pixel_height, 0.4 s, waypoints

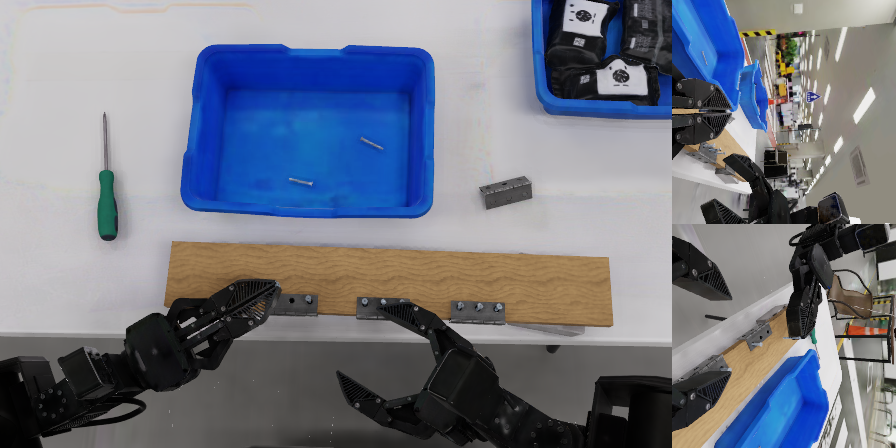R -13 756 93, -73 50 47, 54 0 84, 80. L -115 723 147, 87 -4 49, 49 8 -87, 3. Camera 854, -5 95 30, 100 5 0

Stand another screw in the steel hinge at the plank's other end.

R361343098500500500500 L275298112493496497497
